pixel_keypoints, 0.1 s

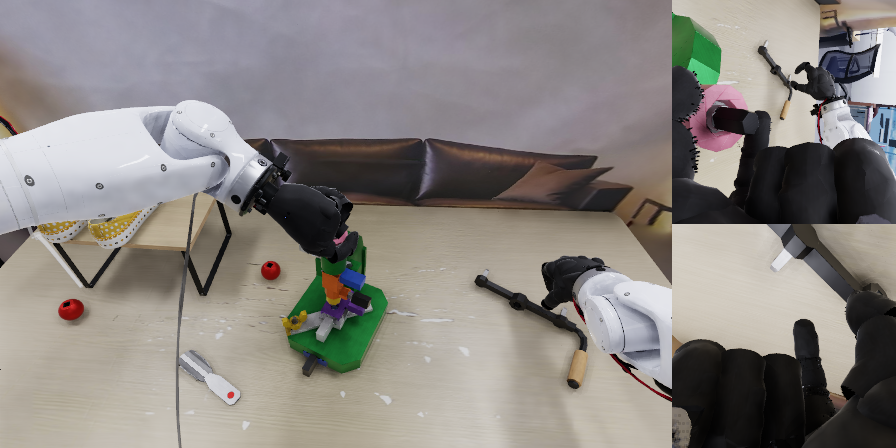R 434 148 734, -16 62 77, -60 55 -58, 28, tips -43 -128 196, -23 -159 195, -42 -128 96, -29 -131 86, -8 -124 83. L 3 5 577, 33 21 92, 85 35 -38, 42, tips -24 124 203, -15 173 189, -28 134 93, -16 135 89, 2 128 78. Camera 686, -1 -73 -69

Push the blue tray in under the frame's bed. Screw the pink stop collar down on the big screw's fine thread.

R755562500716596502710623498t501499500i500501500r500500500 L477485497504511519494506488i500500500m500500500r500500500
